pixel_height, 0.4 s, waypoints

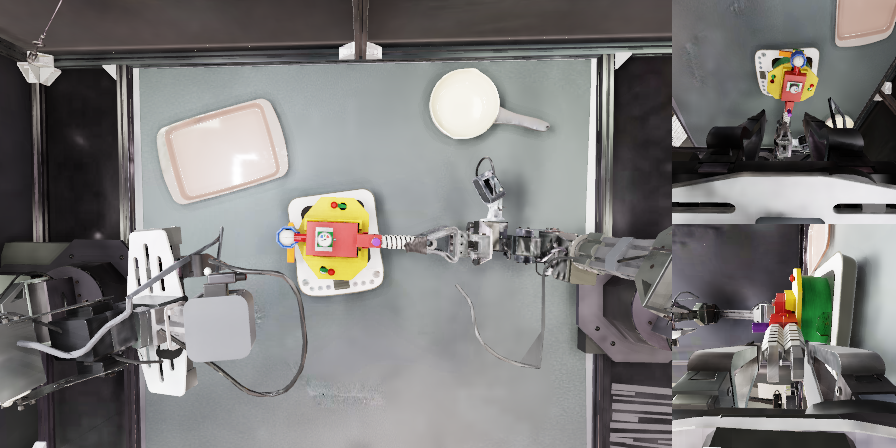R 79 675 -52, -100 1 5, 1 100 -1, 38. L -143 447 -83, 37 93 6, -10 -3 99, 36. Camera 773, -6 100 -3, 100 6 0

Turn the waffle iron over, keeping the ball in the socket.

R410245098500500501462 L192292296499496494501
